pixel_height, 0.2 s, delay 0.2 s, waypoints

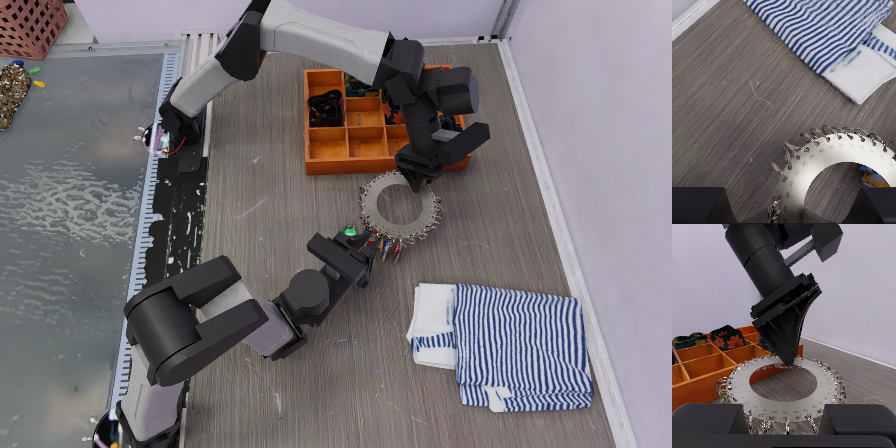R 66 757 352, 61 -3 79, 79 0 -61, 17. L 159 743 464, 31 83 -46, -76 -7 -64, 27. Camera 832, 0 89 45, 100 0 0

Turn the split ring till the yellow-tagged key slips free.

R369245073494501504495 L422183089500500499473
